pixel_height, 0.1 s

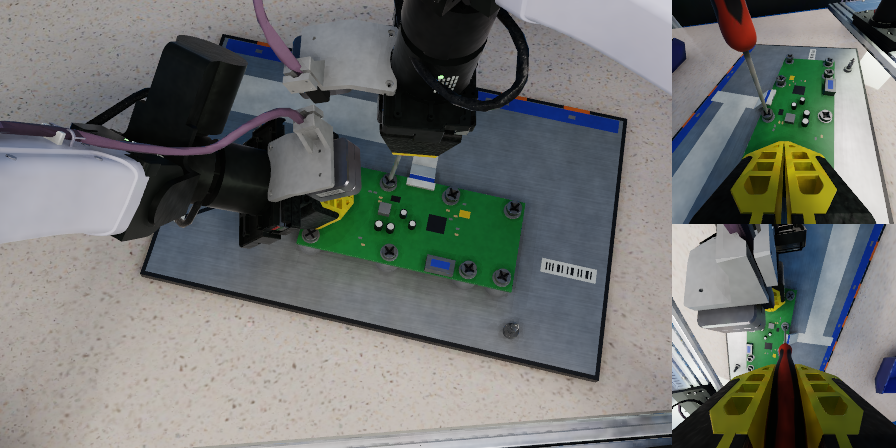R 72 554 310, -4 100 4, 6 -3 100, 18. L 16 667 292, 83 55 7, 3 7 -100, 0. Camera 711, 2 93 37, 100 -2 0

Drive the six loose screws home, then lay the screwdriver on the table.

R410126146496568500482 L330223019491499507500
